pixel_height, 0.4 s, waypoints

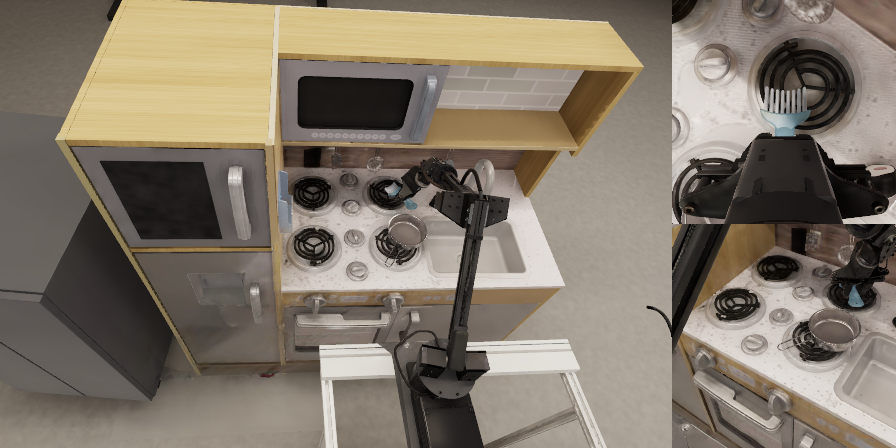R 233 794 671, -25 93 26, 76 2 65, 18. Camera 940, 6 81 58, 100 -8 0

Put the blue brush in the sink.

R447222139495551498482
